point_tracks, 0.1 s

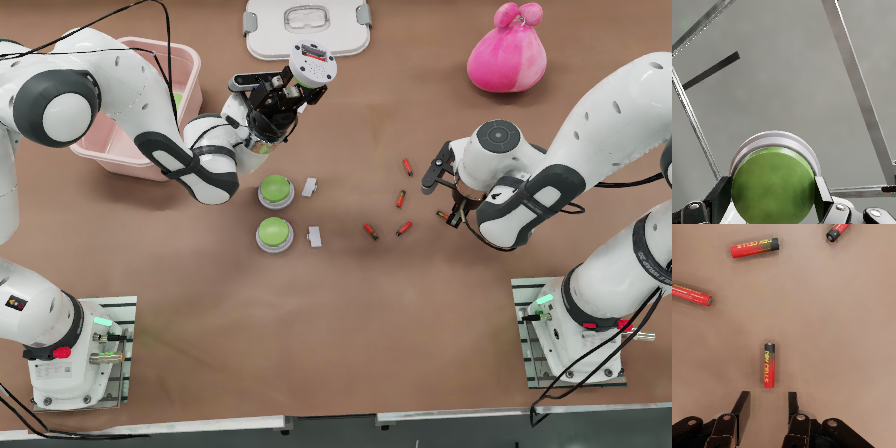R 279 -21 1257, 1 36 93, 52 -80 30, 31. L -52 -262 959, 49 -37 -79, -78 22 -58, 67. Camera 1195, -1 -39 -92
0: (470.6, 192.4, 1.145)
1: (454.2, 223.5, 1.249)
2: (464.5, 205.6, 1.265)
10: (277.9, 109.3, 1.054)
11: (285.1, 73.9, 0.934)
12: (326.0, 70.9, 0.984)

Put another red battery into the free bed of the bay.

0: (466.0, 195.7, 1.170)
1: (450.1, 227.1, 1.272)
2: (460.2, 209.8, 1.289)
10: (277.9, 109.1, 1.053)
11: (294.7, 72.9, 0.945)
12: (317.1, 71.3, 0.972)
